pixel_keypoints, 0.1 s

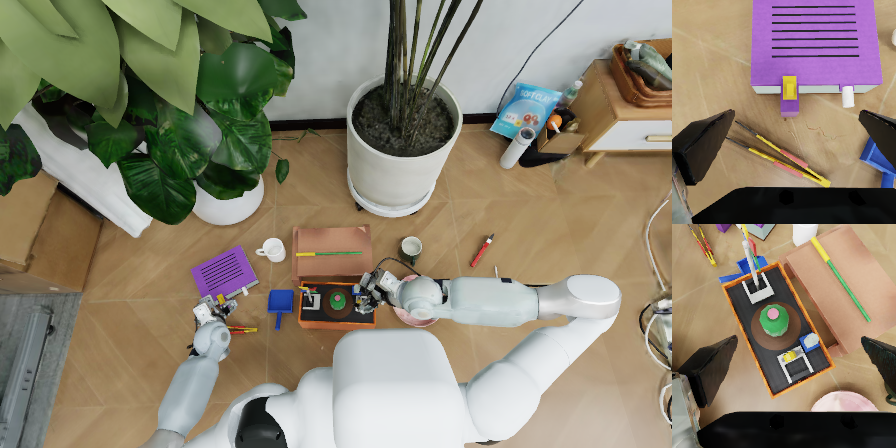R 75 206 1171, -49 9 87, 48 -80 35, 100. L -426 293 1327, -26 -12 96, 88 -44 18, 100. Camera 1506, -2 -41 -91

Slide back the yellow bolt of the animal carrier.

R546601500515622500532573500 L382639511397610509369632511
